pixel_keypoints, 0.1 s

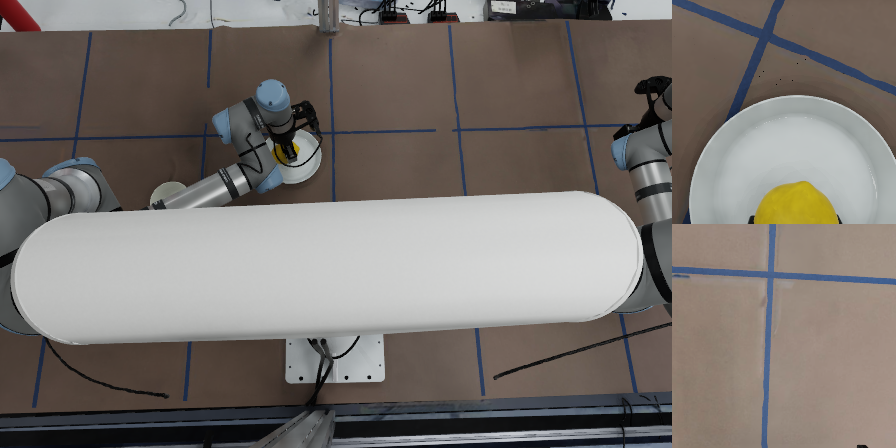R 796 -206 1374, 7 35 93, 100 -9 -4, 88. L -145 -215 1521, 2 30 95, 40 87 -28, 55. Camera 1437, -1 -30 -95

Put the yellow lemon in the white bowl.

L446357488452393493448379485
